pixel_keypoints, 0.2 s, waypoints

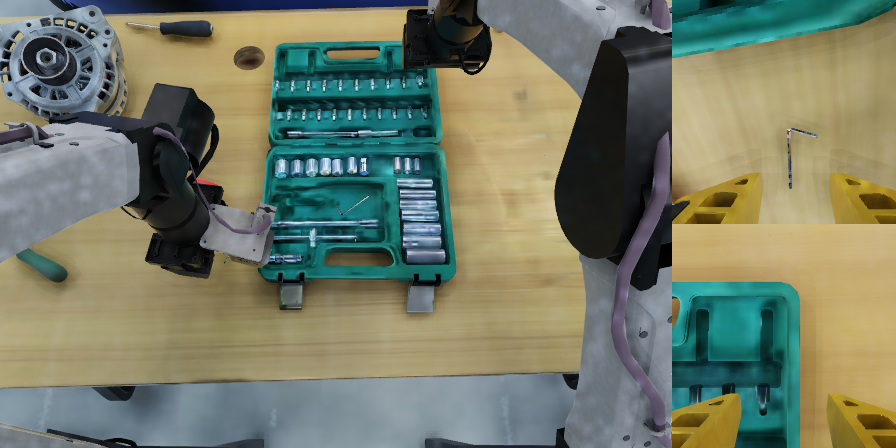R 141 -239 650, 2 -6 100, 100 -1 -2, 43. L -169 31 594, 2 38 93, -14 92 -37, 34. Camera 578, -1 -40 -92

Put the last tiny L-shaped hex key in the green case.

R618204500574252500622251500 L347490529370578519381517523
